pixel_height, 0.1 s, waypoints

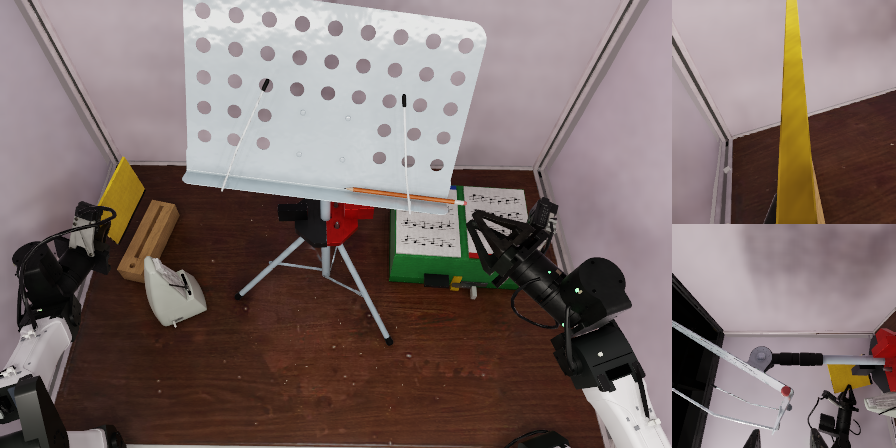R 220 652 412, -66 -8 74, -7 100 5, 28. L -457 891 550, 22 22 95, 94 19 -27, 5. Camera 1113, 1 85 53, 100 -1 0

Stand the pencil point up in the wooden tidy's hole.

R478222460501500500501 L116224190484494484495
